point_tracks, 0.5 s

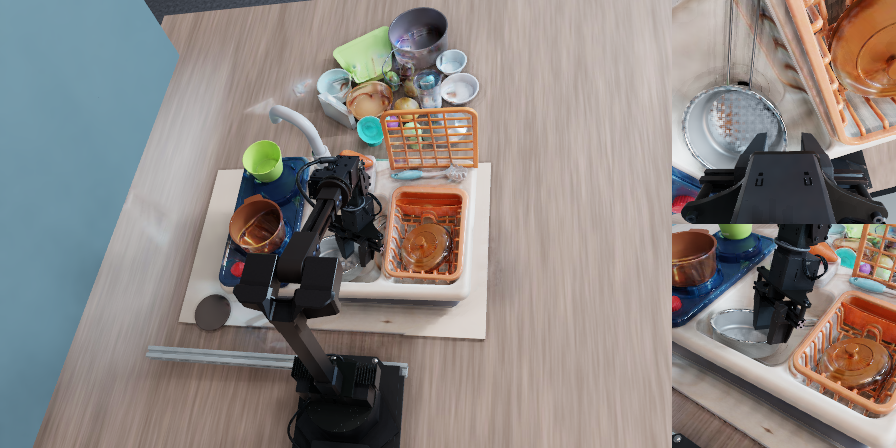R 32 45 978, 10 77 63, 79 32 -52, 29. Camera 976, -25 -48 -84
0: (349.7, 190.2, 0.902)
1: (343.8, 247.6, 0.991)
2: (369.8, 258.8, 0.965)

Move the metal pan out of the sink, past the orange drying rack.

0: (351.7, 201.9, 0.916)
1: (352.8, 261.5, 0.996)
2: (363.2, 266.0, 0.985)
